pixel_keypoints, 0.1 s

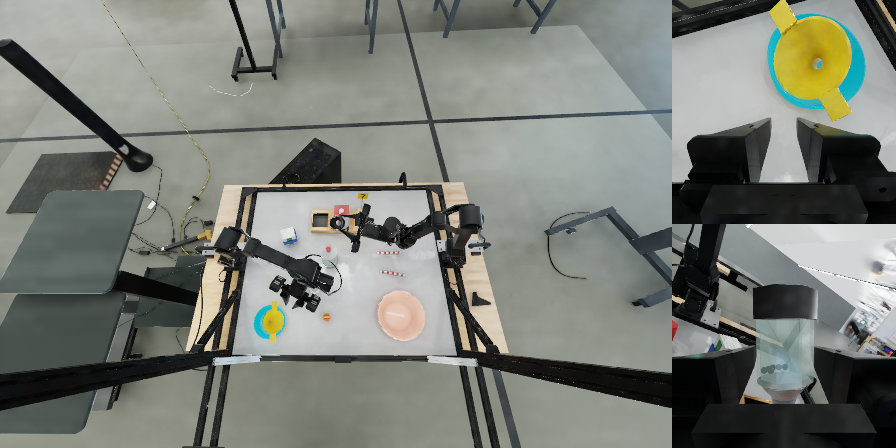R 22 -5 915, -96 -27 8, 26 -96 -14, 48. L -174 308 910, -37 77 52, -89 -46 5, 22. Camera 1026, -3 -42 -91

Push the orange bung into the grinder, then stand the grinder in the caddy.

R536511500504503497507493503 L471603483462621509468629501
